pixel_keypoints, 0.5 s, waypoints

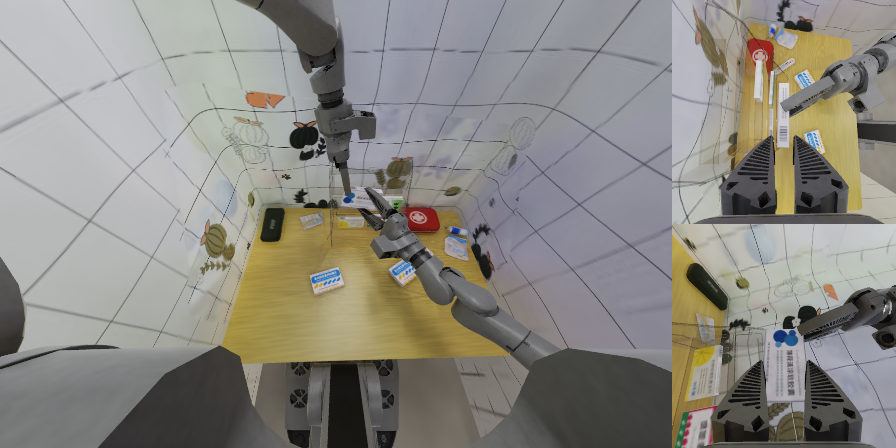R 99 -80 635, -51 -70 49, 18 -65 -74, 75. L 37 -121 602, 19 64 75, 3 76 -65, 35. Base. Head 0 53. Camera 745, 0 -60 -80

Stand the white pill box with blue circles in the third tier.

R552502500525478494533451506 L505393502512451507512439495 B500500500 E500499
